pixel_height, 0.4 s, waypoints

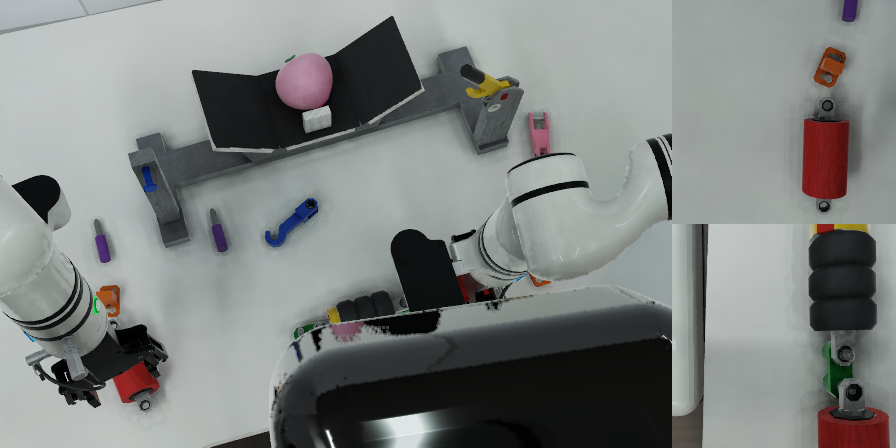R 143 884 284, -4 99 14, -29 -15 95, 42. L -203 794 159, 5 99 -12, 89 1 45, 54. Camera 922, 0 93 37, 100 0 0

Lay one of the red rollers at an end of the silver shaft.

R465285030500500500458 L121379128500500500501
